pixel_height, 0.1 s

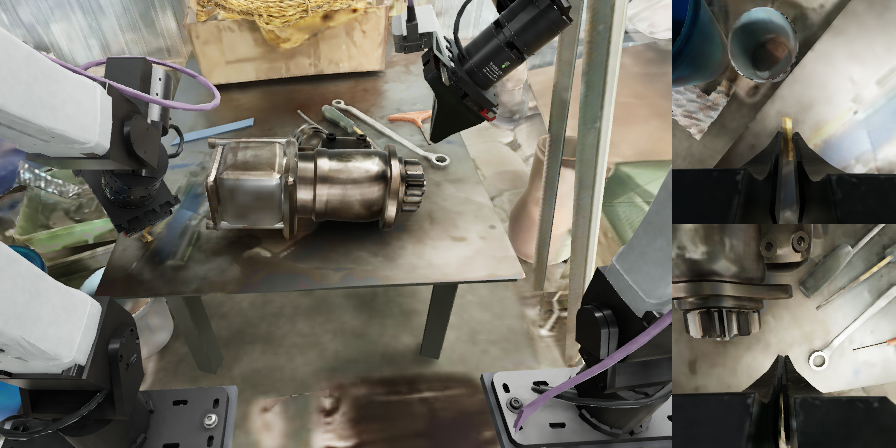R 126 325 520, -64 76 14, 3 -15 99, 0. L -276 409 436, -49 71 50, 73 2 69, 9. Camera 428, -2 69 73, 100 2 0

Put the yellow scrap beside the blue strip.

R436132103 L138221027501500499491
